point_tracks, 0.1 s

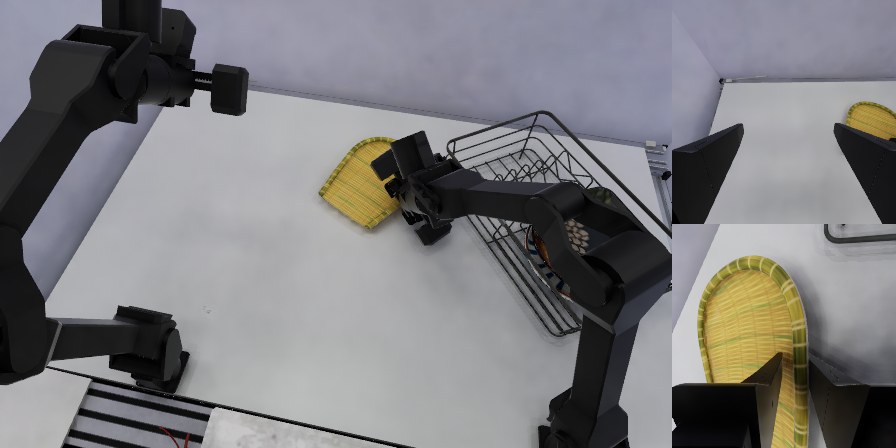R 129 -55 854, -10 -7 99, 56 82 12, 16. L -201 -208 644, 15 -27 95, 98 18 -10, 86. Camera 709, 1 -55 -84
0: (418.8, 197.1, 0.735)
1: (396.2, 188.9, 0.852)
2: (406.1, 204.0, 0.856)
10: (158.5, 81.6, 0.530)
11: (235.5, 90.2, 0.639)
12: (168.4, 79.7, 0.649)

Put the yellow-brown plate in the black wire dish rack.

0: (418.7, 196.7, 0.735)
1: (398.4, 192.1, 0.853)
2: (403.9, 200.4, 0.855)
10: (158.6, 81.7, 0.530)
11: (235.6, 90.2, 0.639)
12: (168.5, 79.7, 0.649)
